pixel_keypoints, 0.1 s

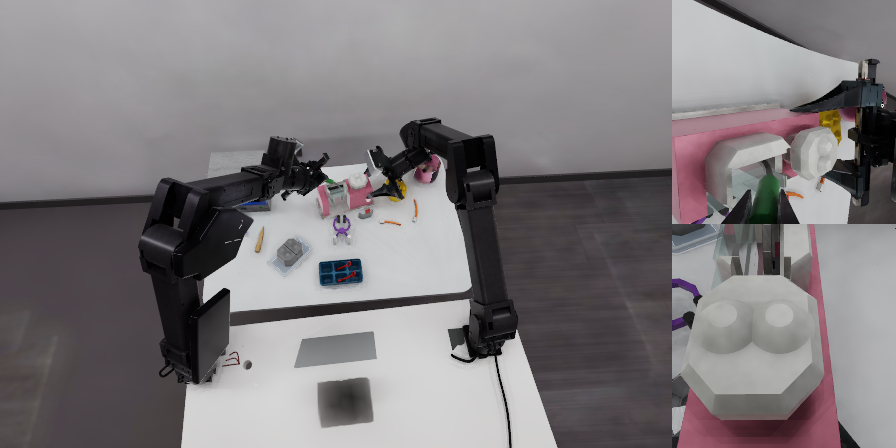R 88 -106 1039, -77 48 42, -29 -85 44, 60. L -32 -116 947, 58 -10 81, 68 -49 -54, 12. Camera 931, -2 -46 -89

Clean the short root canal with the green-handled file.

R567410500534453509528436492 L451435500489427492485434488
